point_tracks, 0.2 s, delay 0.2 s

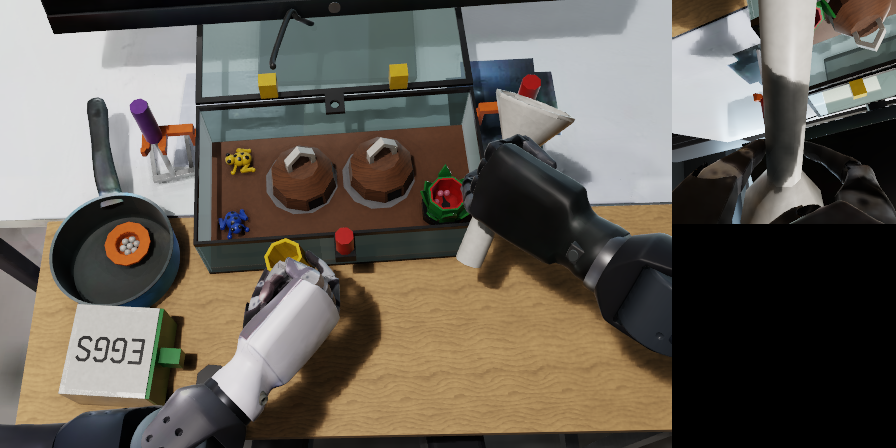R 173 -49 740, 12 -48 87, -95 -31 -4, 26, tips 16 94 171, 16 137 186, 0 93 117, -19 97 120, -36 103 117. L -49 44 757, -14 -65 75, 93 -35 -12, 37, tips -4 91 164, -3 147 176, 10 97 112, 24 100 112, 41 104 109. Camera 874, -4 -40 -91
0: (517.4, 233.2, 0.635)
1: (527.4, 182.8, 0.741)
2: (484.4, 168.6, 0.739)
3: (0.016, 0.094, 0.171)
4: (0.016, 0.137, 0.186)
5: (0.000, 0.093, 0.117)
6: (-0.019, 0.097, 0.120)
7: (-0.036, 0.103, 0.117)
10: (301.1, 356.0, 0.667)
11: (314.3, 256.5, 0.753)
12: (263.9, 275.1, 0.760)
13: (-0.004, 0.091, 0.164)
14: (-0.003, 0.147, 0.176)
15: (0.010, 0.097, 0.112)
16: (0.024, 0.100, 0.112)
17: (0.041, 0.104, 0.109)

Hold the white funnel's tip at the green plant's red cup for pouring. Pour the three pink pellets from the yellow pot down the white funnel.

0: (525.0, 228.4, 0.622)
1: (526.2, 189.3, 0.732)
2: (507.9, 181.4, 0.732)
10: (310.2, 374.0, 0.710)
11: (292.9, 285.9, 0.799)
12: (276.2, 293.1, 0.799)
